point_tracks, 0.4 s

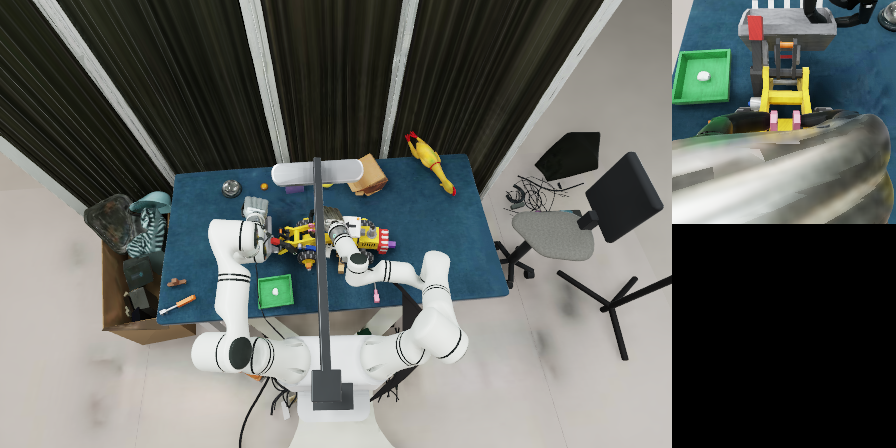R -84 14 1340, -71 37 60, -8 -89 45, 24, tips -6 92 120, -20 114 148, -18 82 83, -33 77 73, -53 77 67. L -272 -10 1419, 0 44 90, -7 -89 44, 4, tips -6 99 127, 14 104 154, 19 77 104, 39 77 99, 54 76 80. Camera 1356, 0 -45 -89
0: (336.5, 214.7, 1.268)
1: (311.4, 234.2, 1.330)
2: (310.8, 222.5, 1.350)
3: (-0.006, 0.092, 0.120)
4: (-0.020, 0.114, 0.148)
5: (-0.018, 0.082, 0.083)
6: (-0.033, 0.077, 0.073)
7: (-0.053, 0.077, 0.067)
10: (253.9, 204.8, 1.311)
11: (260.0, 218.1, 1.424)
12: (259.9, 224.2, 1.413)
13: (-0.006, 0.099, 0.127)
14: (0.014, 0.104, 0.154)
15: (0.019, 0.077, 0.104)
16: (0.039, 0.077, 0.099)
17: (0.054, 0.076, 0.080)

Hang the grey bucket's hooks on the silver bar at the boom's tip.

0: (336.4, 214.7, 1.268)
1: (311.2, 230.9, 1.335)
2: (310.9, 225.6, 1.344)
3: (-0.006, 0.091, 0.121)
4: (-0.020, 0.113, 0.147)
10: (256.5, 204.6, 1.313)
11: (262.1, 218.7, 1.425)
12: (262.0, 223.7, 1.416)
